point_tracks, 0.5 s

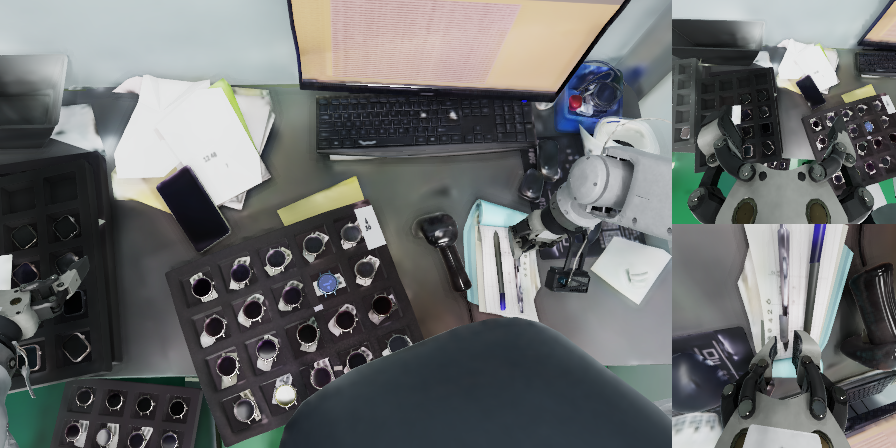R 345 44 1009, -26 44 86, -96 -8 -25, 21. L -391 50 695, -6 -62 78, 100 -7 2, 121. Camera 1002, 0 -29 -96
0: (557.7, 218.5, 0.906)
1: (528.0, 247.8, 1.014)
2: (509.1, 246.3, 1.004)
10: (-5.2, 334.5, 0.601)
11: (89.8, 258.6, 0.696)
12: (-19.2, 266.5, 0.693)

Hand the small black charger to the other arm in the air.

0: (564.7, 206.7, 0.877)
1: (539.7, 236.7, 0.988)
2: (512.6, 233.2, 0.979)
